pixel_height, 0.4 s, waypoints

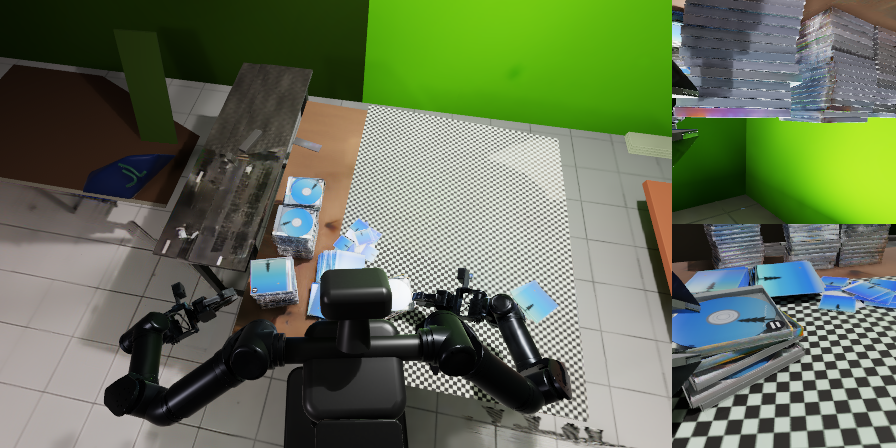R 284 1290 416, -79 54 28, 51 84 -17, 32. L -355 1181 399, 86 0 52, 0 -100 0, 24. Camera 1365, -1 87 49, 100 1 0

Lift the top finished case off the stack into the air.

R426299107499500500501 L232295184500500500501
